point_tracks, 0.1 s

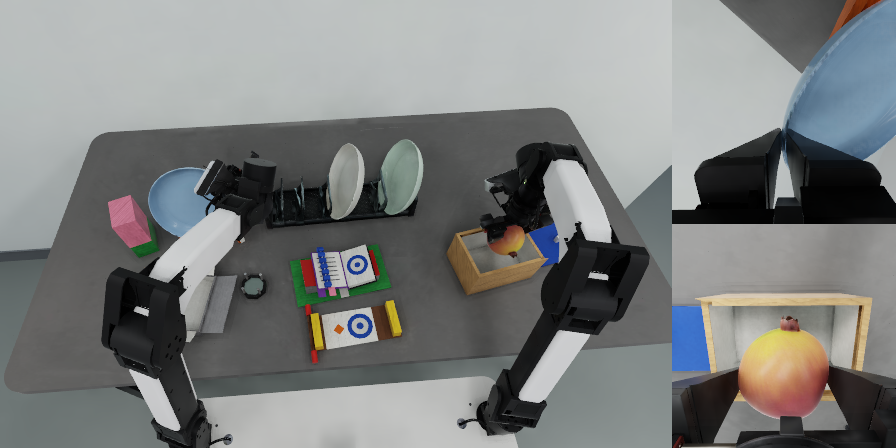R 379 27 869, 1 57 82, -96 22 -15, 75. L -260 -105 867, -61 -37 70, -55 84 -4, 4. Camera 878, -1 -55 -83
0: (527.6, 203.3, 0.771)
1: (525.3, 231.5, 0.876)
2: (486.9, 241.2, 0.862)
10: (243.3, 194.1, 0.783)
11: (216.0, 181.4, 0.866)
12: (222.0, 172.4, 0.867)

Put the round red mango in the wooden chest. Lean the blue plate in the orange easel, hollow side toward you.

0: (528.5, 202.4, 0.766)
1: (524.4, 230.2, 0.872)
2: (488.5, 239.7, 0.859)
10: (245.2, 193.4, 0.805)
11: (219.0, 180.1, 0.888)
12: (223.8, 172.7, 0.888)
